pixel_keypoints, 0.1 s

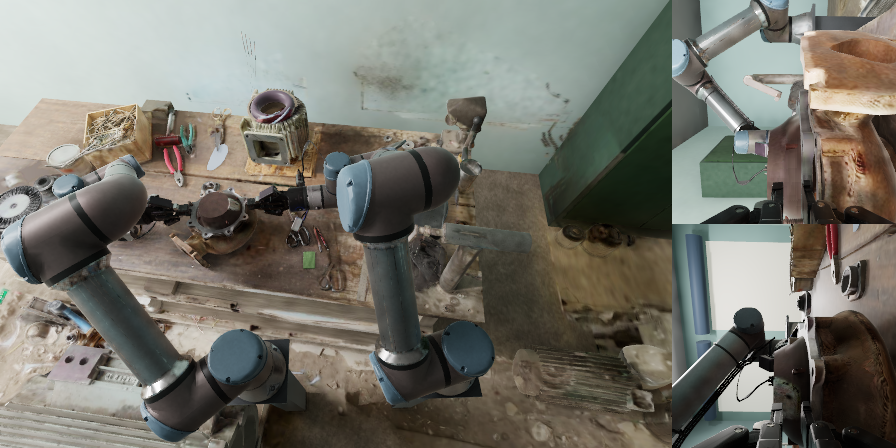R -257 -61 1080, -99 11 -3, 3 51 86, 17. L -460 -42 1079, 100 -6 1, 2 52 86, 17. Camera 1009, -2 -52 -85

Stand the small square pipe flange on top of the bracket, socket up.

R457464500 L308484500349484497346476504
